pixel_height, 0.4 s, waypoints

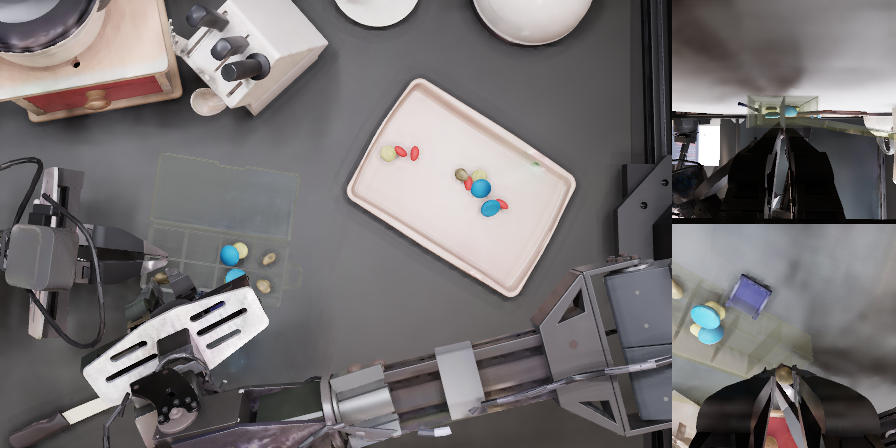R -83 650 -29, -18 91 37, -89 1 -46, 11. L -94 665 -3, 90 43 -8, 9 0 100, 0. Camera 702, 12 99 4, 99 -12 0

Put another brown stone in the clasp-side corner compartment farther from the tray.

R164285054501501500512 L148255027500500504499
